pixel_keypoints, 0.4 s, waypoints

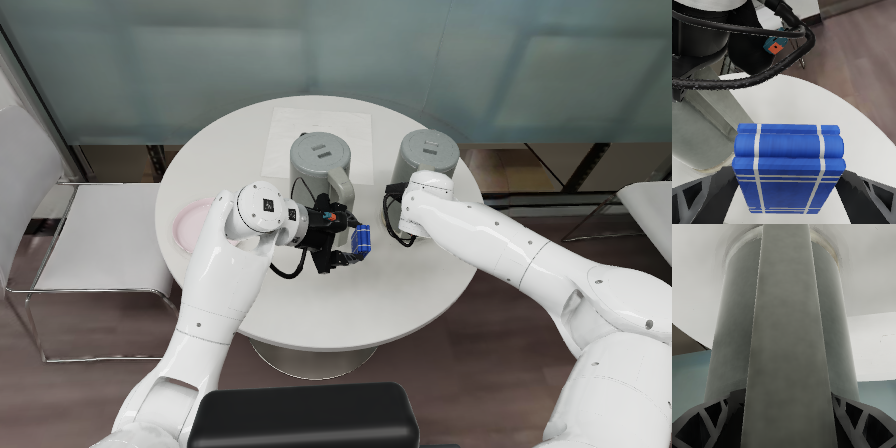R 188 -73 949, 15 -14 98, -97 -24 11, 30. L 46 35 832, 71 20 68, 3 95 -32, 51. Camera 870, 7 -62 -78

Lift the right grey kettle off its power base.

R590445473591441478582439474 L479509499524538506524515491
